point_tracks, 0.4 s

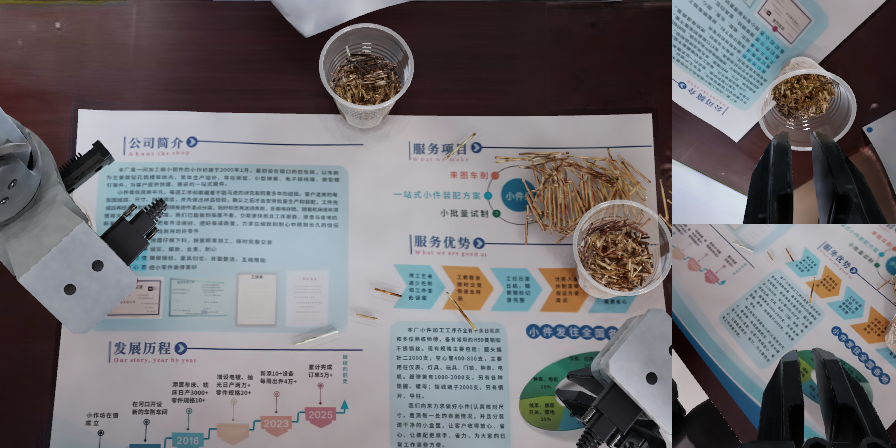R 148 102 654, -54 -18 83, 66 -69 28, 9. L -186 -5 673, -5 19 98, -76 63 -17, 11. Camera 742, 0 -28 -96
0: (743.4, 460.3, 0.555)
1: (562.5, 407.4, 0.650)
2: (590.8, 372.7, 0.658)
10: (-8.2, 170.4, 0.556)
11: (21.6, 232.3, 0.671)
12: (61.4, 201.1, 0.676)

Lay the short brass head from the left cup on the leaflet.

0: (743.6, 460.6, 0.555)
1: (561.8, 408.6, 0.649)
2: (591.6, 371.9, 0.658)
10: (-4.7, 180.7, 0.572)
11: (30.0, 239.7, 0.687)
12: (66.7, 209.0, 0.692)
